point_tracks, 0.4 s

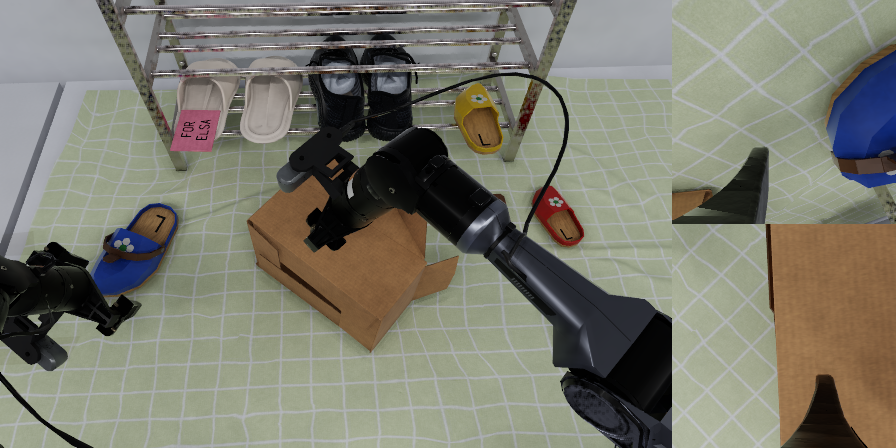R -5 -5 687, -31 25 92, 67 -63 40, 50. L -336 93 742, 13 10 99, -81 -57 17, 99. Camera 777, 0 -54 -84
0: (365.0, 192.8, 0.578)
1: (314.4, 236.6, 0.673)
2: (349.5, 204.0, 0.701)
10: (47.5, 290.4, 0.624)
11: (75.0, 264.4, 0.752)
12: (134.9, 312.5, 0.732)

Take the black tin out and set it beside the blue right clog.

0: (365.0, 192.7, 0.578)
1: (314.4, 236.6, 0.673)
2: (349.5, 204.0, 0.702)
10: (41.7, 281.9, 0.651)
11: (71.3, 257.0, 0.780)
12: (135.6, 290.5, 0.758)
